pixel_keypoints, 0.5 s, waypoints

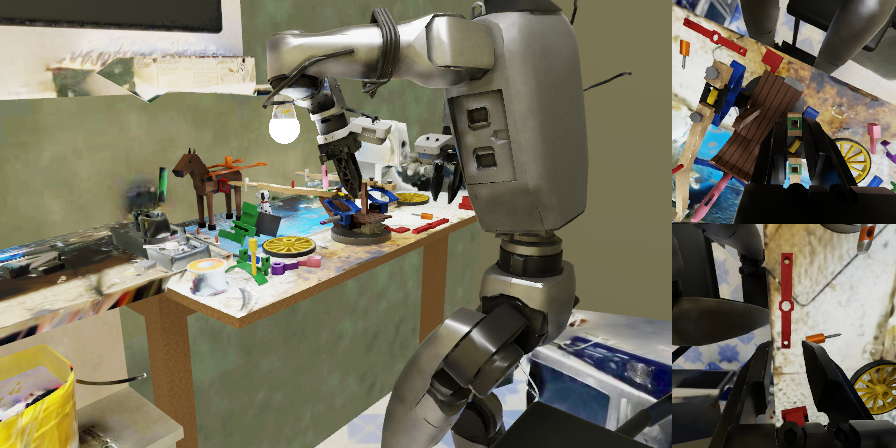R 202 -51 1031, -17 98 10, -72 -19 66, 27. L 32 -56 909, 33 91 24, -29 34 -89, 13. Camera 302, 0 -96 -29

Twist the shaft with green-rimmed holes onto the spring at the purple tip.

R618365500618463498595457502 L495347500517453504521448491
